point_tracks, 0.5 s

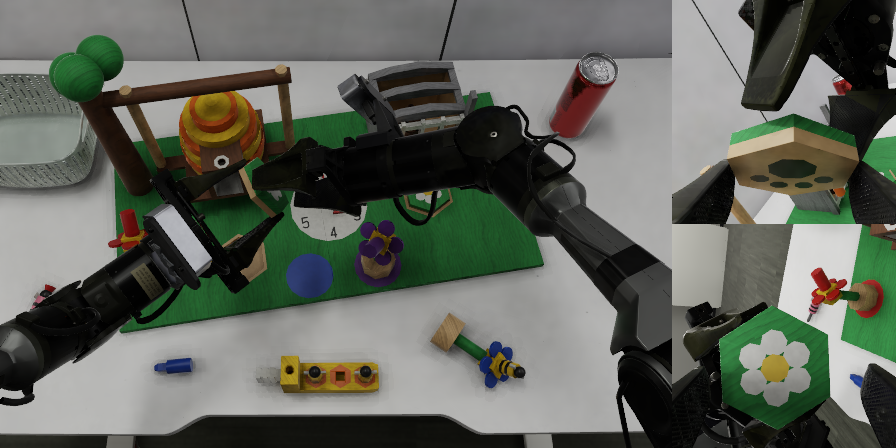R -53 -39 697, -91 13 39, 41 18 90, 81. L -87 -32 704, 75 -58 33, 55 81 17, 59. Camera 889, 0 -41 -91
0: (392.7, 168.0, 0.650)
1: (260.9, 175.0, 0.652)
2: (306.9, 196.9, 0.742)
10: (160.3, 261.0, 0.665)
11: (275.3, 224.2, 0.711)
12: (232.6, 163.2, 0.697)

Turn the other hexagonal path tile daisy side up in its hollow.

0: (384.4, 164.4, 0.650)
1: (252.4, 169.0, 0.651)
2: (299.3, 190.3, 0.743)
10: (160.3, 260.7, 0.665)
11: (264.6, 208.6, 0.707)
12: (243.8, 178.8, 0.701)
